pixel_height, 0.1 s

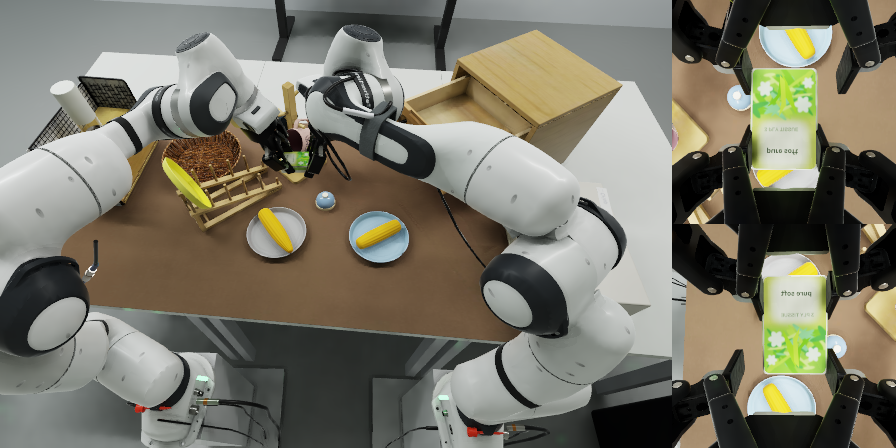R -64 671 609, -33 94 -4, 1 4 100, 72. L -112 673 618, 42 91 0, 0 0 -100, 50. Camera 998, 0 84 54, 100 0 0

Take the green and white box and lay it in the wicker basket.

R314157351500500501500 L293163327500502500459
